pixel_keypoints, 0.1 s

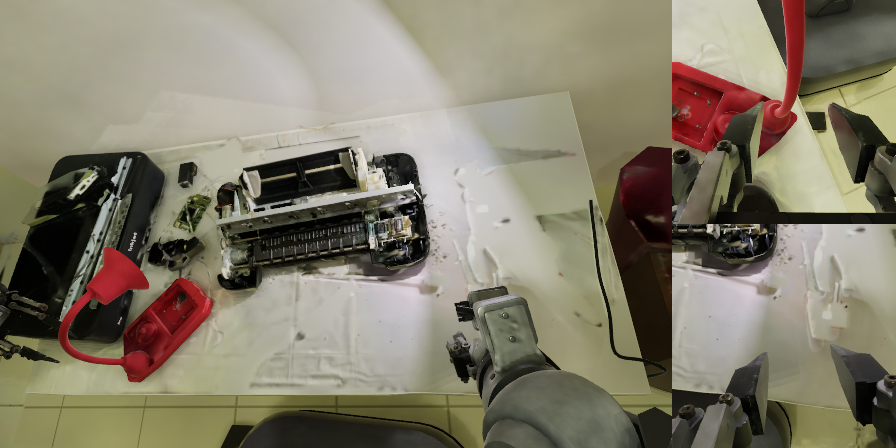R 190 145 604, 12 -2 99, 95 -29 -12, 44. L -465 207 759, 67 57 48, -42 82 -39, 45. Camera 857, -23 -40 -89

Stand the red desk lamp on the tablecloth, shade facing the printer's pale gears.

R661703500616670501665650500 L143620486201699487228641490
